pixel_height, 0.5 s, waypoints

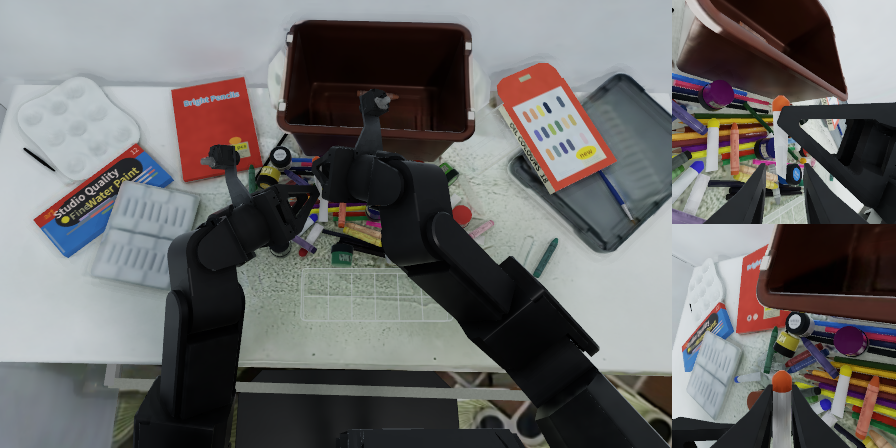R -14 595 292, -60 65 46, 79 58 21, 12. L -36 595 251, 67 42 61, 62 -77 -13, 25. Camera 731, 1 94 33, 100 -1 0

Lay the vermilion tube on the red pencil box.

R322168135501500499495 L315192125499501500501
